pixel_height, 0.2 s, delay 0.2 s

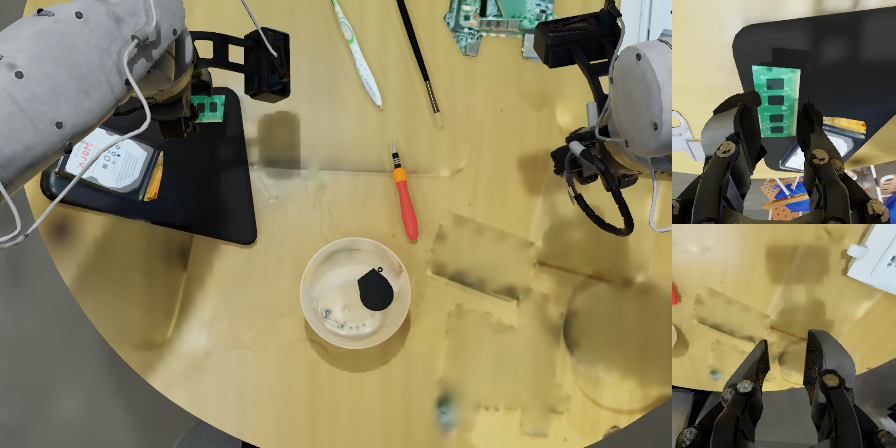R 248 720 145, 0 100 0, 98 0 20, 28. L -164 796 226, 1 100 0, 4 0 -100, 26. Camera 851, 0 99 12, 100 0 0

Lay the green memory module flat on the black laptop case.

R584167131500500500501 L185109040500499500474
